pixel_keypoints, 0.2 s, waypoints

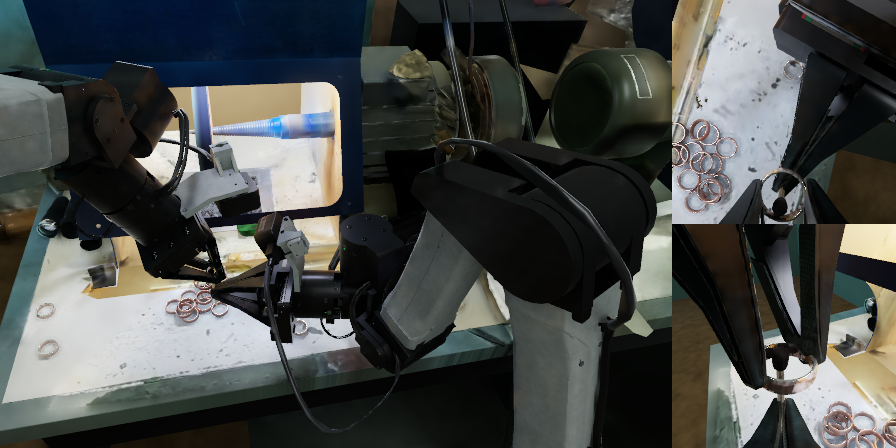R -135 81 567, -100 -2 4, 5 -59 80, 2. L -143 49 543, 39 57 72, 48 55 -69, 22. Camera 564, 7 -73 -68

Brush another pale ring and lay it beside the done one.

R484604500385600517390584510 L305469501379570515374555487
